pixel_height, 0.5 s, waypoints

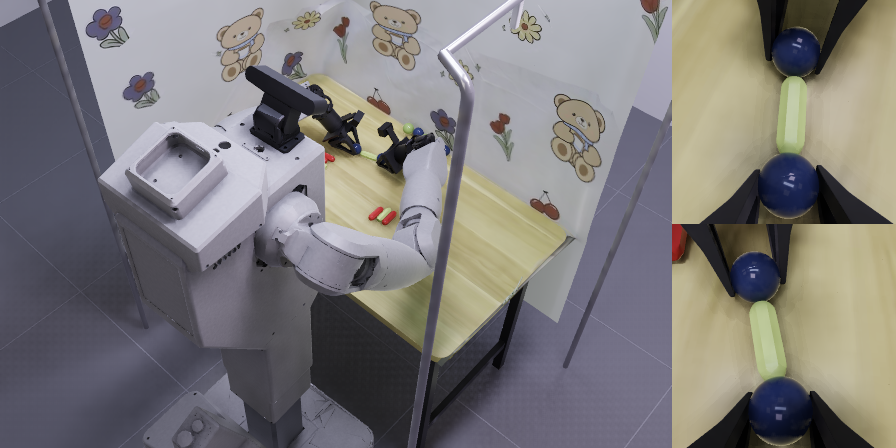R 141 1791 1738, -55 69 47, 65 0 76, 34. L 57 1788 1782, 63 73 -27, -40 0 -92, 34. Base. Camera 1808, 0 77 64, 100 0 0

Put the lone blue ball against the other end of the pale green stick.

R384160016500500500539 L356149019500500501539 B500500500
